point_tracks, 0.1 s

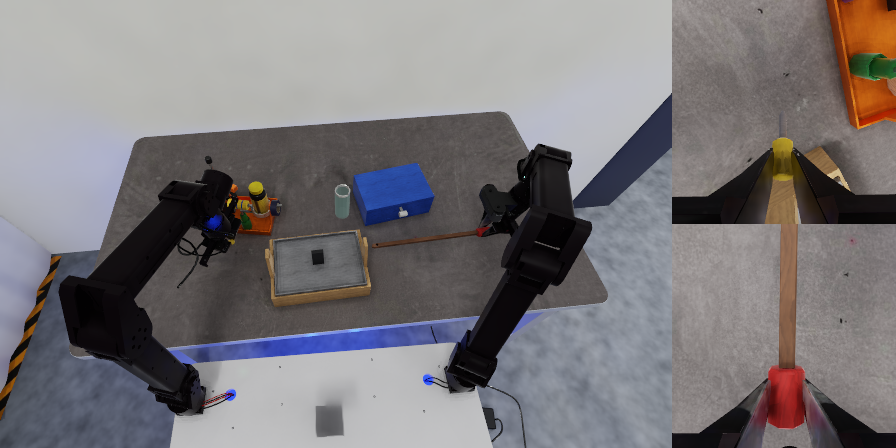R 380 17 897, -29 56 77, -16 -82 54, 22. L -261 43 865, 1 37 93, 34 -88 34, 12. Camera 881, -1 -55 -83
0: (516.9, 201.8, 0.804)
1: (487.7, 237.4, 0.886)
2: (481.4, 223.8, 0.908)
10: (214.2, 223.3, 0.753)
11: (233.1, 235.5, 0.871)
12: (227.3, 247.2, 0.859)

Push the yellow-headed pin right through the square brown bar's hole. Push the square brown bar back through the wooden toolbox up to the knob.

0: (518.6, 200.8, 0.799)
1: (487.3, 233.0, 0.886)
2: (484.4, 226.4, 0.897)
10: (211.0, 219.7, 0.735)
11: (235.2, 237.7, 0.846)
12: (232.5, 245.3, 0.839)
